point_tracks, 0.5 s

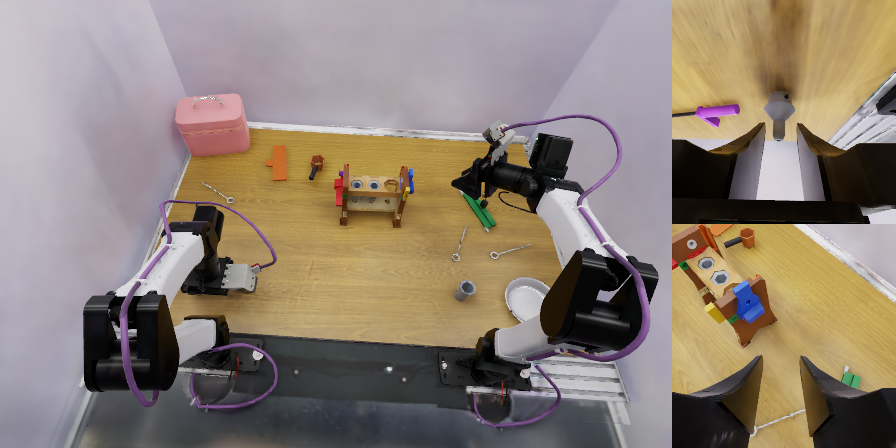R 301 -114 840, -67 -35 65, 70 -59 40, 39. L -340 149 849, -19 53 83, -1 84 -54, 32. Camera 843, 2 -54 -84
0: (511.0, 191.3, 0.761)
1: (454.3, 183.5, 0.828)
2: (468.0, 170.3, 0.852)
10: (188.5, 263.7, 0.750)
11: (193.9, 295.4, 0.835)
12: (198.8, 275.3, 0.864)

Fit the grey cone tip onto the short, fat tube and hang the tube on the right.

0: (511.0, 191.3, 0.761)
1: (454.2, 183.6, 0.828)
2: (468.1, 170.2, 0.852)
10: (188.5, 263.6, 0.750)
11: (195.5, 288.9, 0.844)
12: (197.4, 281.2, 0.855)
